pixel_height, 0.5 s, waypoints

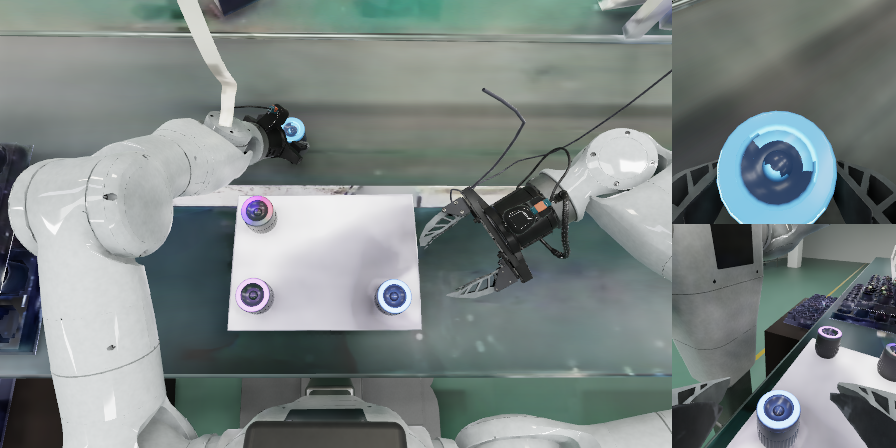R 155 579 99, -82 34 -46, -49 0 87, 78. L -91 823 434, 41 77 49, 76 0 -65, 58. Camera 847, 0 96 27, 100 0 0

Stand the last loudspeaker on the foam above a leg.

R442266268500500500501 L290116112500500500460
